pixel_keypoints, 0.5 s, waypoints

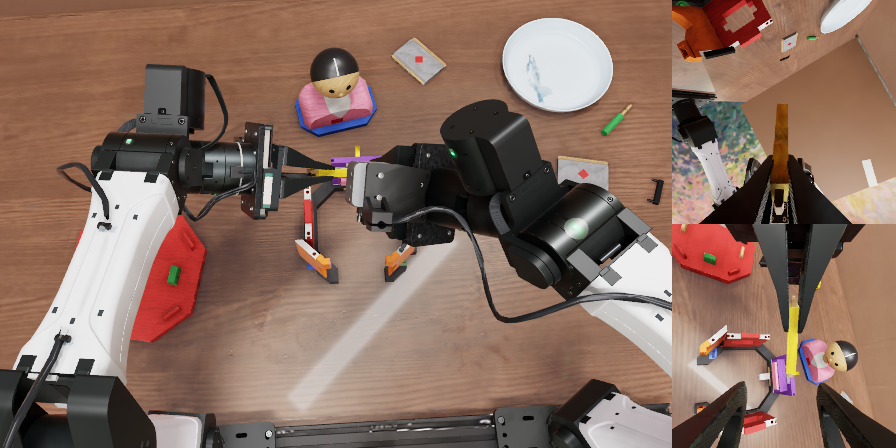R 48 -43 640, -62 -19 76, 8 -98 -18, 48. L -14 -60 660, 92 1 38, 8 -98 -19, 9. Camera 850, -2 -33 -94

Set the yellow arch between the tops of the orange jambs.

R621466513538490514543396514 L385428501486422507485447504
